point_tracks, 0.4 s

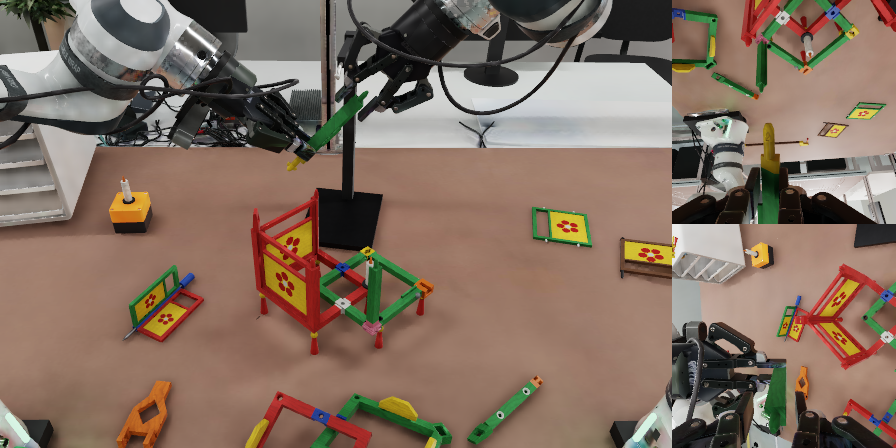R 25 -165 804, -67 56 48, 74 56 37, 35. L -43 -113 851, 75 56 35, 8 -60 79, 15. Camera 817, 1 -81 -59
0: (418.7, 41.5, 0.746)
1: (339.8, 91.1, 0.794)
2: (368.7, 116.3, 0.814)
10: (239.9, 93.6, 0.809)
11: (307.8, 140.3, 0.865)
12: (304.9, 152.3, 0.837)

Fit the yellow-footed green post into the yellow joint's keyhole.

0: (420.9, 41.1, 0.746)
1: (342.0, 90.6, 0.794)
2: (370.7, 115.7, 0.815)
10: (240.0, 93.6, 0.809)
11: (307.2, 142.9, 0.859)
12: (305.6, 149.8, 0.843)
